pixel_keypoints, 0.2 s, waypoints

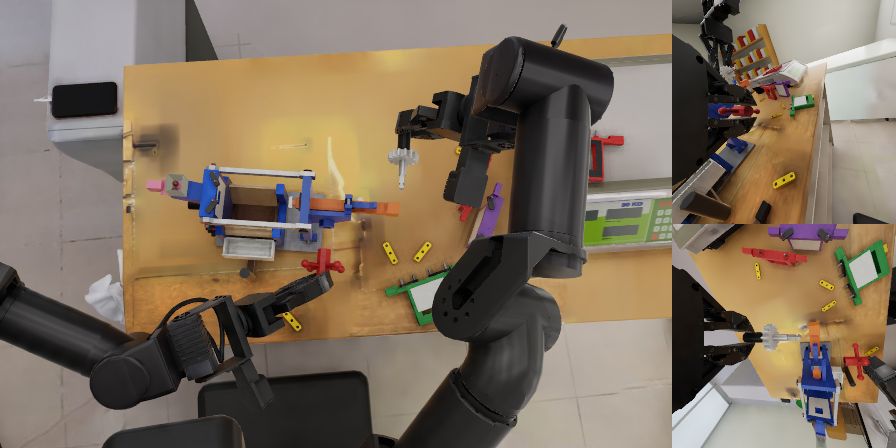R 119 -158 960, -42 -6 90, -88 -21 -43, 20. L -26 96 989, 71 -33 62, -62 12 78, 22. Camera 1113, 0 -21 -98

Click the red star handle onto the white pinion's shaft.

R585336517549349510539343518 L428625499481582491487580507
